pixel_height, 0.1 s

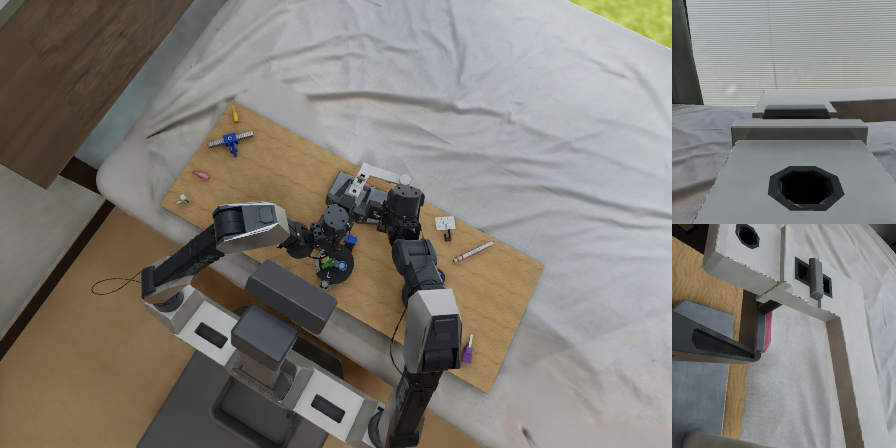R 137 947 289, -3 73 68, 32 -64 70, 34. L 65 989 330, 45 28 85, 89 -1 -46, 52. Camera 1229, 0 97 23, 100 0 0

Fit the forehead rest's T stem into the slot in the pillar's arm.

R389198282500500500499 L359187239500500500460
